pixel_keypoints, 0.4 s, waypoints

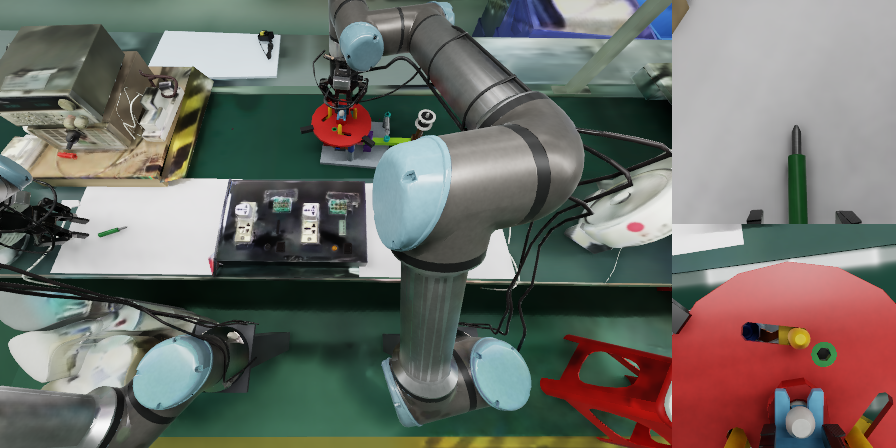R 20 -355 776, -1 37 93, -99 -11 4, 29. L -742 13 739, 36 23 90, 34 87 -36, 44. Camera 753, 0 -38 -93

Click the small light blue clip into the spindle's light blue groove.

R508275499516331499497327499 L189491499249523497249491502
